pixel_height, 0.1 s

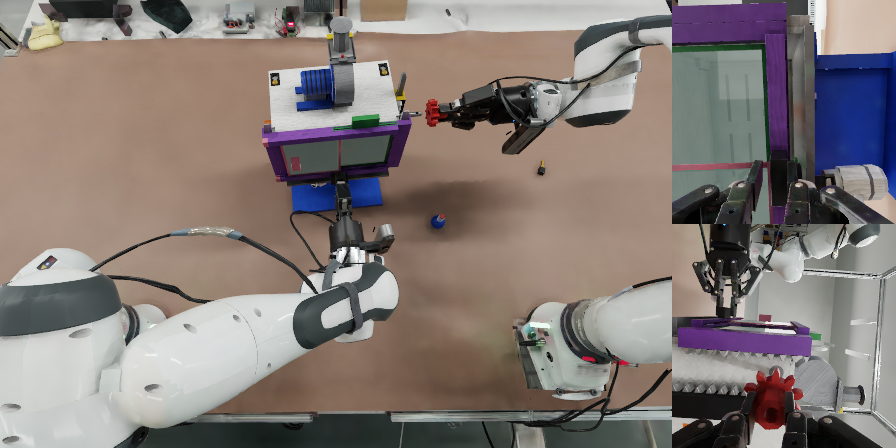R 224 609 480, -99 1 -11, 1 -99 -10, 24. L 4 720 375, -11 2 99, 0 100 -2, 21. Camera 935, -1 94 35, 100 1 0

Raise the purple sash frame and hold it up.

R443112326500500500476 L339168276502500500499
